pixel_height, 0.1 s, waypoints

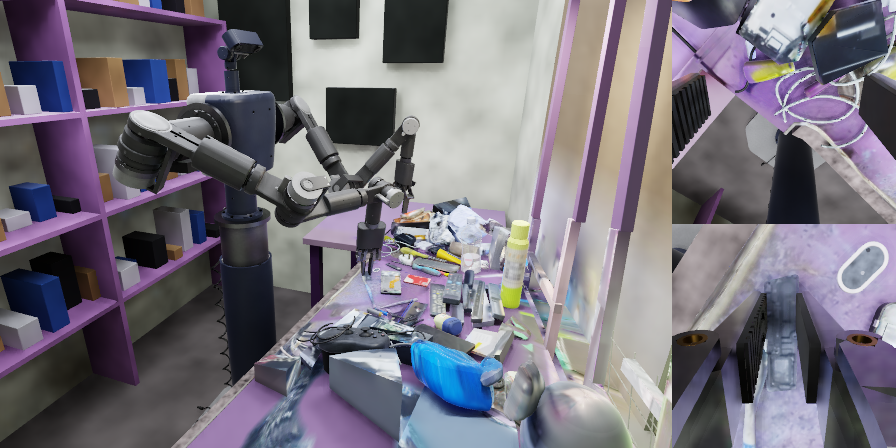R 105 646 1302, -5 97 26, 98 0 19, 16. L 247 513 1570, -8 100 3, 37 5 -93, 74. Camera 664, 0 34 94, 100 0 0

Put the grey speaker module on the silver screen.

R366270018500500500499 L399209152500500500500
